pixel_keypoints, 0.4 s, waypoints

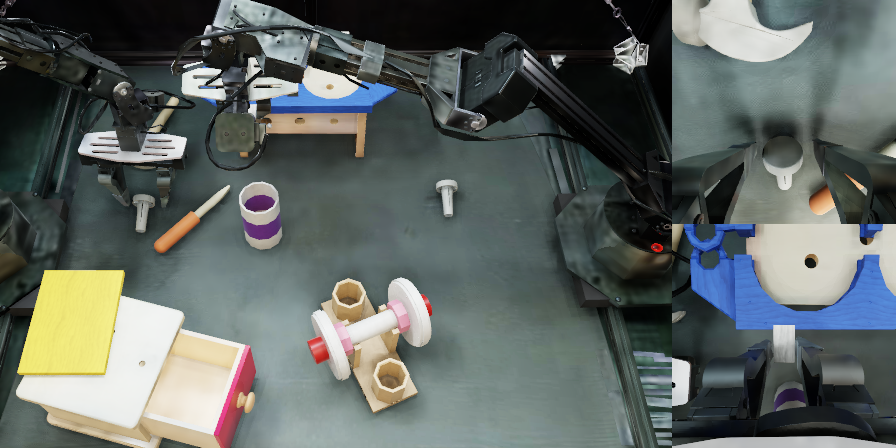R -125 -160 950, -2 34 94, 100 -1 2, 18. L -299 -38 1024, -3 66 75, 100 3 0, 49. Camera 857, 2 -55 -84

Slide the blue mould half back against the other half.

R404273501407342501421342501 L293379500333465500287463500
